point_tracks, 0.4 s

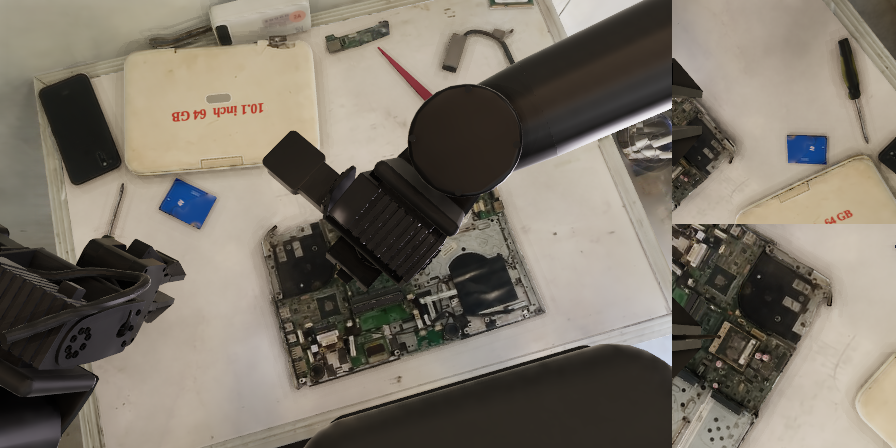R 33 40 660, -3 20 98, 67 -73 17, 4. L -177 62 571, 14 3 99, 42 -91 -3, 22. Camera 755, 0 -27 -96
0: (373.7, 240.6, 0.542)
1: (357.3, 265.3, 0.658)
2: (370.9, 250.1, 0.662)
10: (96.9, 295.7, 0.452)
11: (171.3, 266.3, 0.570)
12: (154.4, 303.4, 0.571)

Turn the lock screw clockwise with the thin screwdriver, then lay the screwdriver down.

0: (374.5, 241.3, 0.544)
1: (359.2, 264.5, 0.660)
2: (370.3, 252.1, 0.664)
10: (97.0, 296.0, 0.452)
11: (171.3, 266.3, 0.570)
12: (154.3, 303.6, 0.571)
